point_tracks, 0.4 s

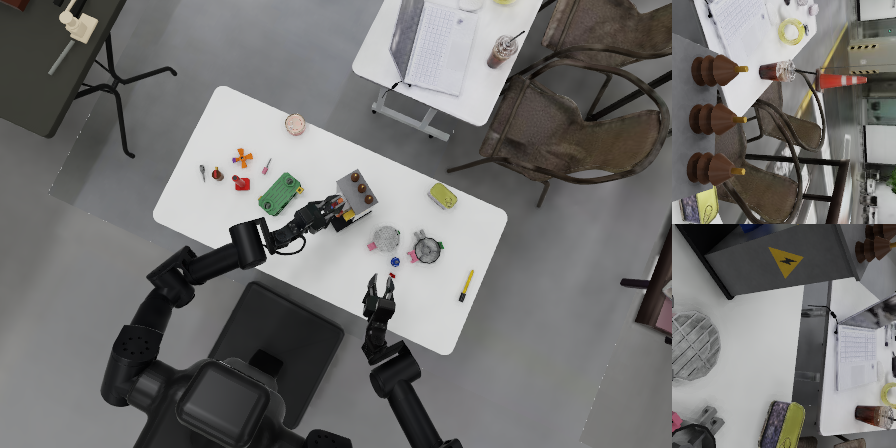R 142 173 1167, 19 -76 62, 97 23 -1, 35. L 8 -66 1141, 79 -52 32, 57 82 -8, 16. Camera 1383, 0 -10 -100
0: (377.2, 315.6, 1.093)
1: (373.2, 278.1, 1.168)
2: (390.6, 282.3, 1.167)
10: (306.3, 222.7, 1.103)
11: (342.2, 206.8, 1.140)
12: (335.4, 197.1, 1.142)

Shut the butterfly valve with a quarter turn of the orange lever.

10: (314.5, 231.8, 1.101)
11: (341.6, 204.7, 1.141)
12: (336.3, 200.6, 1.142)
